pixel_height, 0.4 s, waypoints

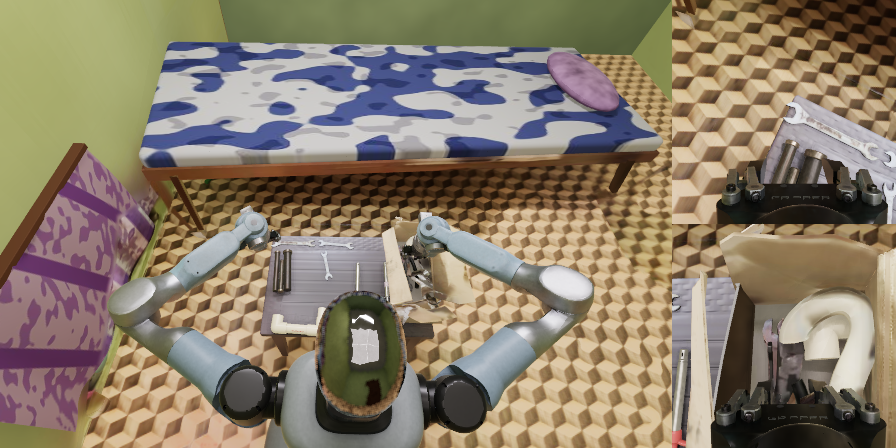R 287 1136 636, -4 97 24, 100 4 -1, 37. L -234 1127 689, 1 93 38, 90 -17 40, 59. Camera 1278, 1 82 57, 100 -1 0

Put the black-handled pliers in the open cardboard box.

R410258143500500500512 L270244151500500500501
